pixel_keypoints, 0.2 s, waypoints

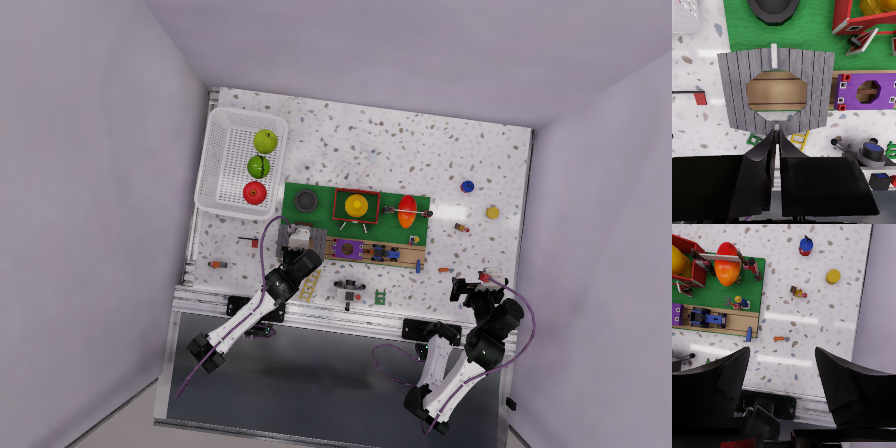R 386 160 1184, -1 -73 69, 100 -2 0, 84. L -118 103 1303, 5 -45 89, 99 11 0, 5. Camera 1429, -1 -4 -100

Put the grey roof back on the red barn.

R644638500617583500650582500 L457600469465566471460566471
